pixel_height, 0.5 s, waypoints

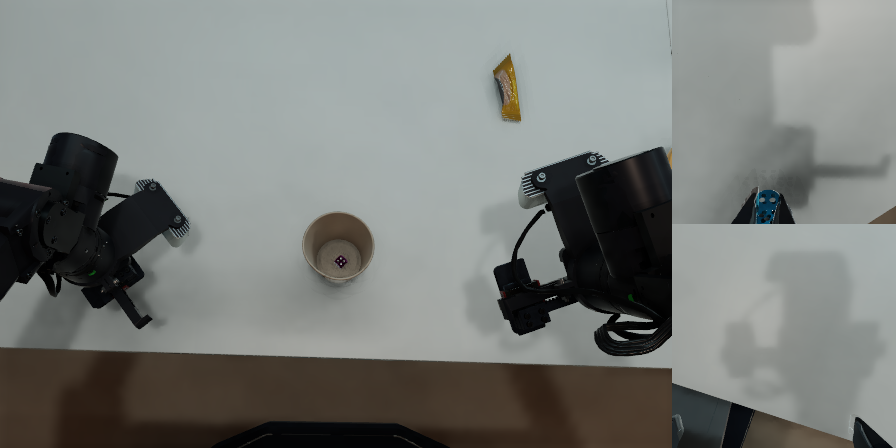R 215 626 111, -7 97 21, 95 -1 32, 86. L -250 750 131, 0 100 0, 62 0 -79, 11. Camera 789, 0 97 24, 100 0 0

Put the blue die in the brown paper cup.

R561272163500500500501 L278249120510492488495
